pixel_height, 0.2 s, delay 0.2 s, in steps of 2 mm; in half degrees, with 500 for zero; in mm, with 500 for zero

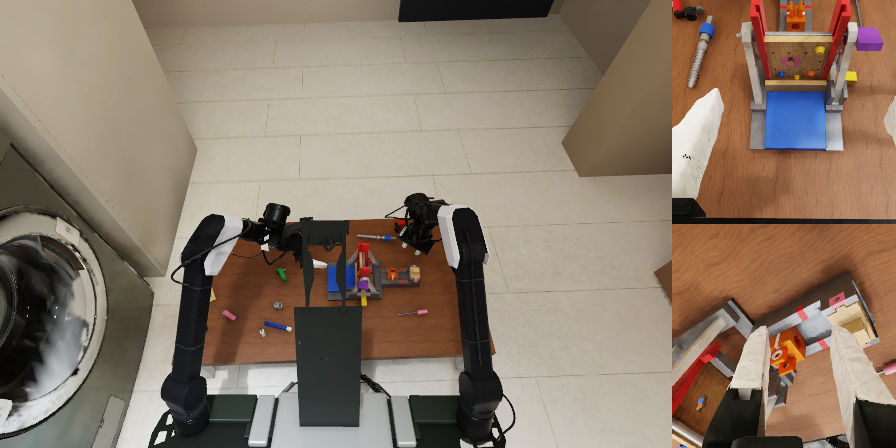R 223 1050 624, -5 99 14, 82 12 -55, 35. L -57 960 572, 89 46 1, 1 0 -100, 100. Camera 1455, -2 82 57, 100 2 0

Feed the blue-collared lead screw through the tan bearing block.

R401237196513568523501 L323249247500500500501
